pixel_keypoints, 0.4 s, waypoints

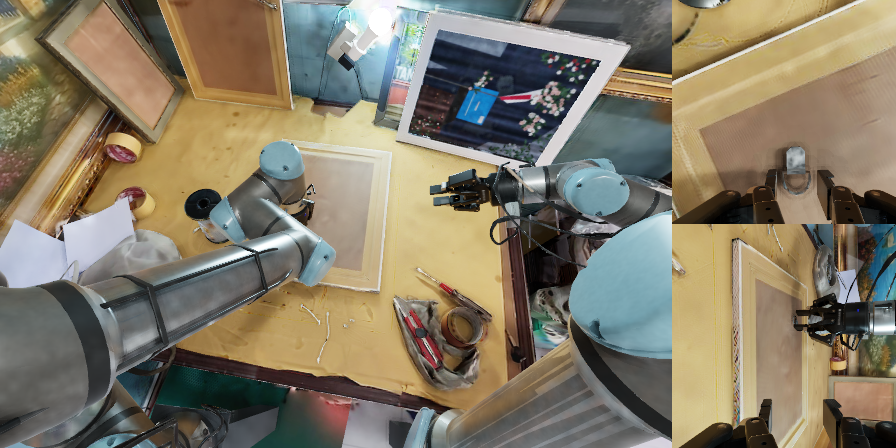R 239 -67 742, -90 7 44, -41 -48 -77, 45. L -100 30 822, -1 47 88, 53 -75 40, 37. Camera 776, 0 -46 -89

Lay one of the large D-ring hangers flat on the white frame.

R655449499601468496597448503 L441452390457480408442509401
